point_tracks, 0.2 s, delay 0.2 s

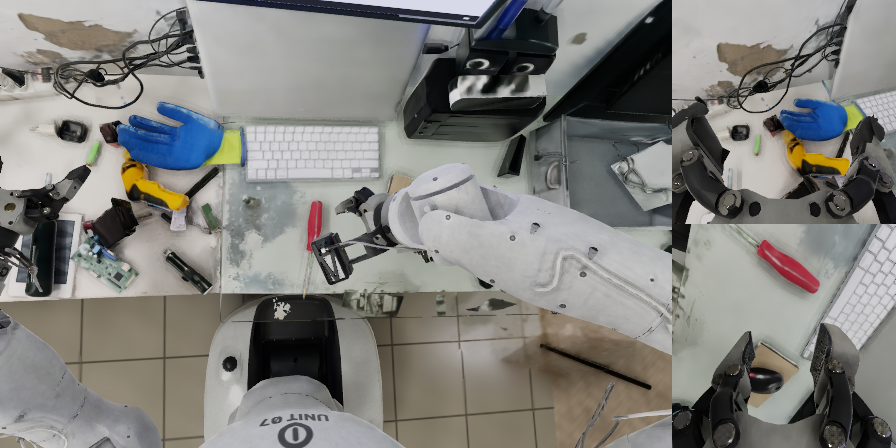R 31 -4 637, -43 4 90, -41 -90 -15, 56. L -411 -99 500, 20 -91 36, 97 24 6, 120. Camera 757, 12 -10 -99
0: (392.3, 218.0, 0.528)
1: (362.4, 241.1, 0.643)
2: (344.8, 202.2, 0.631)
10: (-9.2, 232.4, 0.457)
11: (89.9, 165.4, 0.505)
12: (-13.8, 139.5, 0.496)

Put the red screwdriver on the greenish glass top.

0: (355.3, 214.9, 0.545)
1: (343.8, 238.4, 0.664)
2: (315.8, 208.0, 0.652)
